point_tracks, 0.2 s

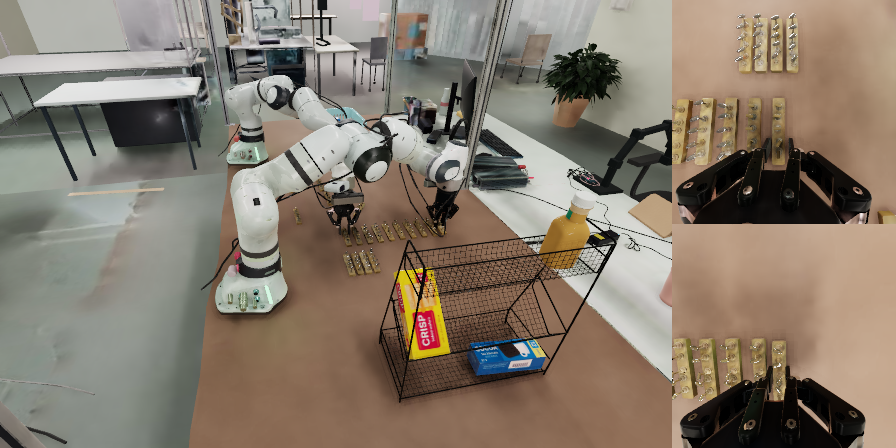R 423 1 1494, -4 83 56, 98 -7 17, 22. L 34 28 1456, 3 94 33, -98 9 -16, 34. Camera 865, 0 -82 -57
0: (445.0, 199.0, 1.427)
1: (434.1, 224.7, 1.491)
2: (443.7, 224.0, 1.498)
10: (343.7, 202.1, 1.416)
11: (337.8, 231.6, 1.451)
12: (351.0, 230.3, 1.460)

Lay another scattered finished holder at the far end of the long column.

0: (445.7, 199.0, 1.432)
1: (438.2, 224.4, 1.498)
2: (442.8, 223.9, 1.501)
10: (344.0, 203.3, 1.414)
11: (338.8, 233.1, 1.446)
12: (352.0, 231.6, 1.455)
